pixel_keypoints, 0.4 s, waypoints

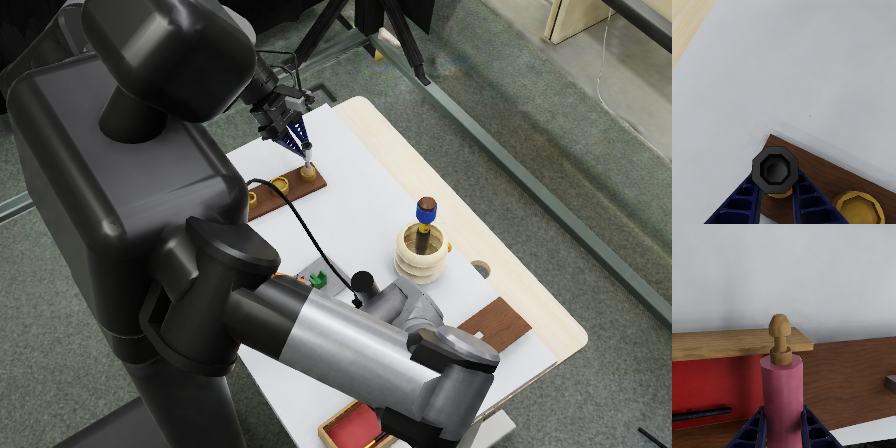R 139 241 1374, 17 35 92, 71 -69 13, 21. L -65 -157 1641, 58 71 40, -54 70 -47, 20. Camera 1369, 0 -56 -83

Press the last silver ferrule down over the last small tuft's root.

R572680500573707501581694499 L435328501467397504473388498
